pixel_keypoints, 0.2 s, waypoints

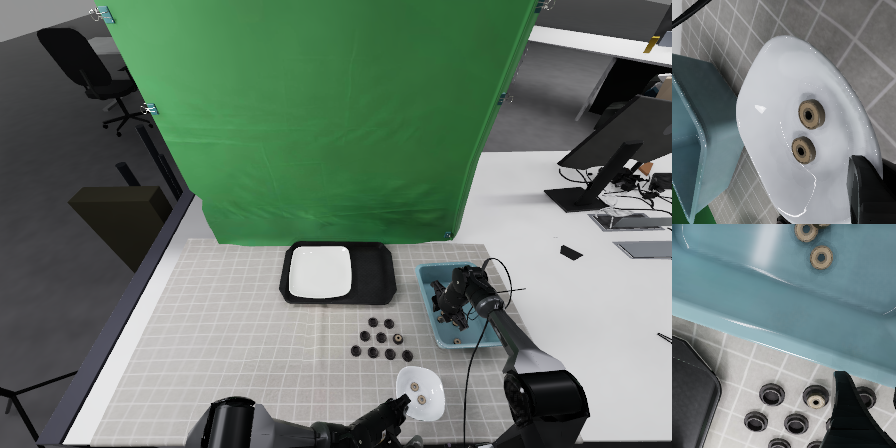R 311 267 822, -2 63 78, 36 73 -58, 28. L 170 471 709, 64 17 75, -54 79 28, 3. Camera 923, -2 -69 -72

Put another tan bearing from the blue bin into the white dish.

R618598557601615550612639543 L541800500564777498568770501
